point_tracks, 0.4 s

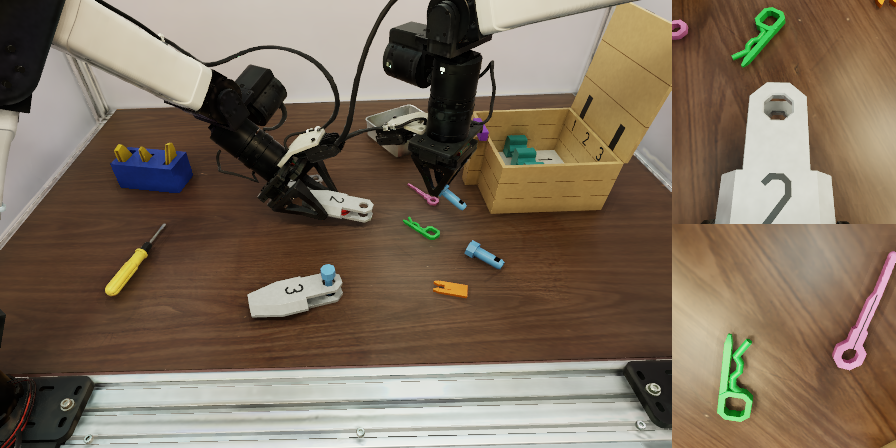R 156 -60 639, 4 75 66, 62 -54 57, 20. L -18 -36 664, 77 58 26, -28 68 -68, 49. Camera 454, -3 -75 -66
0: (450.3, 110.8, 0.559)
1: (433.0, 190.9, 0.628)
2: (445.8, 177.9, 0.650)
10: (262.0, 153.5, 0.633)
11: (317.5, 216.0, 0.641)
12: (330.9, 187.6, 0.687)

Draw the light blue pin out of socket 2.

0: (464.0, 150.2, 0.592)
1: (470.5, 227.6, 0.640)
2: (479.3, 214.7, 0.661)
10: (267.3, 173.5, 0.648)
11: (324.7, 227.2, 0.659)
12: (330.7, 217.1, 0.676)
